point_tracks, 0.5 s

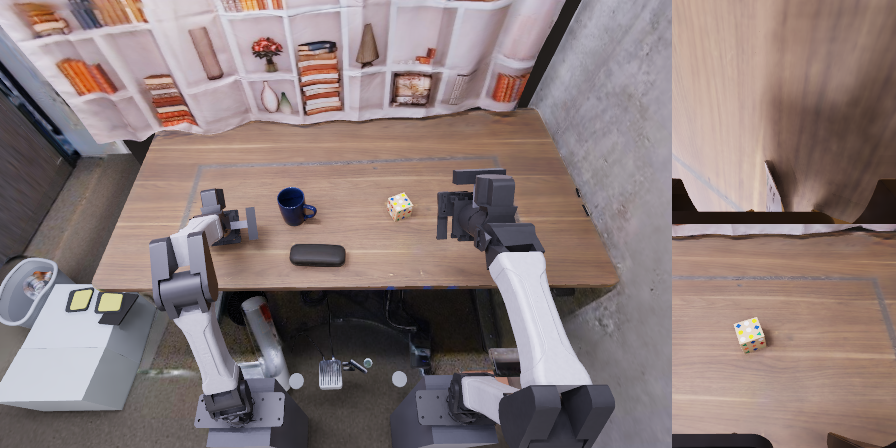R 274 8 805, 0 -25 97, 100 -4 -1, 74. L -384 21 1071, -22 6 97, 13 99 -3, 46. Camera 913, -3 -56 -83
0: (477.0, 243.6, 0.688)
1: (435.9, 228.2, 0.805)
2: (477.3, 226.5, 0.804)
10: (202.9, 229.1, 0.954)
11: (210.1, 241.8, 1.070)
12: (207.6, 220.2, 1.072)

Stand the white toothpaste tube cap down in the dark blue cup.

0: (477.0, 243.6, 0.688)
1: (435.9, 228.3, 0.805)
2: (477.3, 226.6, 0.804)
10: (206.2, 227.1, 0.967)
11: (213.6, 237.2, 1.084)
12: (211.4, 220.4, 1.085)
